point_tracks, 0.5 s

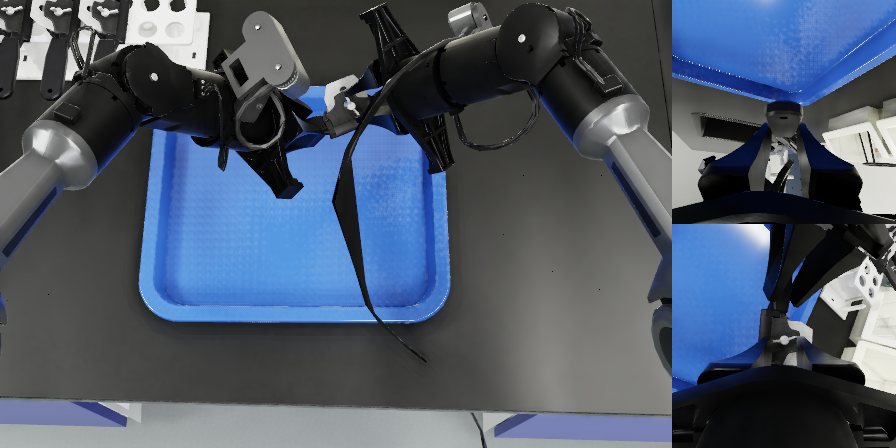R 28 -122 791, -63 8 78, -41 -88 -24, 23. L -31 -100 802, 67 1 75, -42 -82 39, 23. Camera 846, 0 -35 -94
0: (453.3, 73.9, 0.698)
1: (373.0, 121.0, 0.796)
2: (355.7, 82.0, 0.786)
10: (212.2, 111.3, 0.712)
11: (296.4, 108.7, 0.810)
12: (313.8, 141.6, 0.794)

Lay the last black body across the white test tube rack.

0: (450.4, 71.9, 0.704)
1: (369.6, 115.5, 0.801)
2: (355.3, 83.0, 0.793)
10: (211.8, 111.2, 0.713)
11: (300.7, 117.5, 0.806)
12: (308.7, 132.7, 0.798)
